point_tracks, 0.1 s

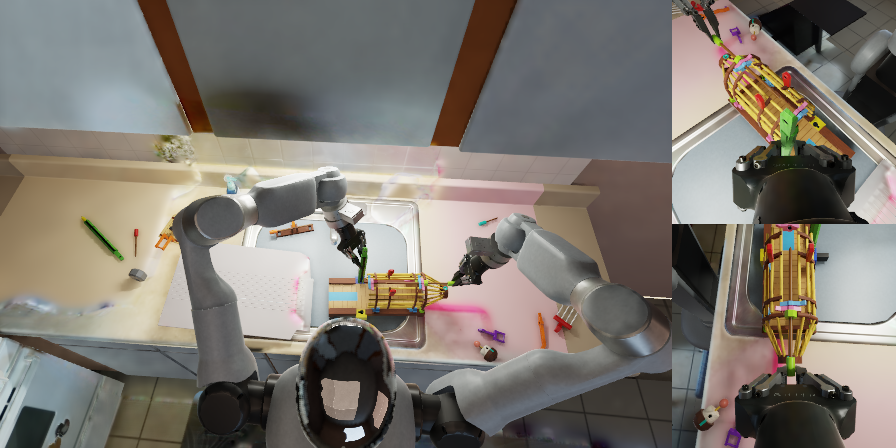R 352 176 1170, -27 50 82, 1 -85 52, 13. L 81 124 1184, 36 74 56, -69 62 -38, 19. Camera 1228, 1 -52 -85
0: (476.4, 266.3, 1.072)
1: (454.5, 288.0, 1.162)
2: (452.8, 277.8, 1.179)
10: (349.2, 236.3, 1.116)
11: (358.4, 269.3, 1.177)
12: (366.9, 260.8, 1.192)

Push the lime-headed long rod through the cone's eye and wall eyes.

0: (473.6, 266.4, 1.071)
1: (451.4, 286.0, 1.165)
2: (450.5, 279.8, 1.175)
10: (349.2, 236.2, 1.116)
11: (360.6, 267.1, 1.180)
12: (365.0, 262.7, 1.188)
